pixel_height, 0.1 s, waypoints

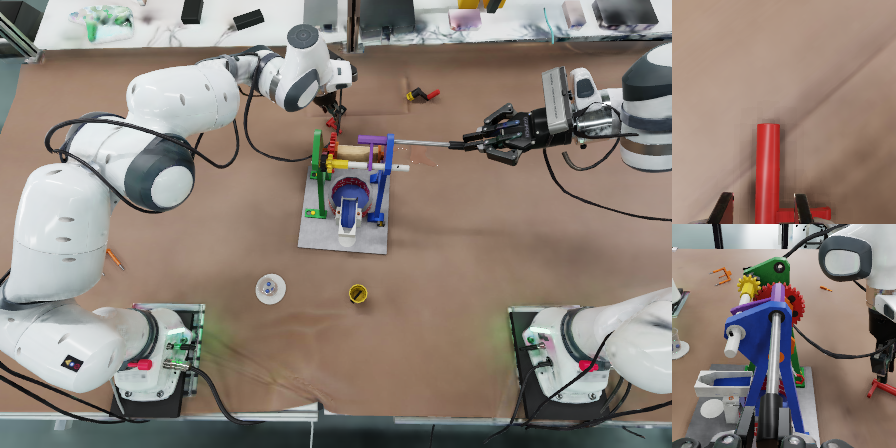R 266 609 391, -87 48 9, 8 -3 100, 16. L -38 879 674, 14 97 19, 76 1 -65, 38. Camera 930, -3 94 33, 100 3 0

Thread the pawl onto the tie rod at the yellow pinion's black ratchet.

R470142322500500500484 L333116033501501501500
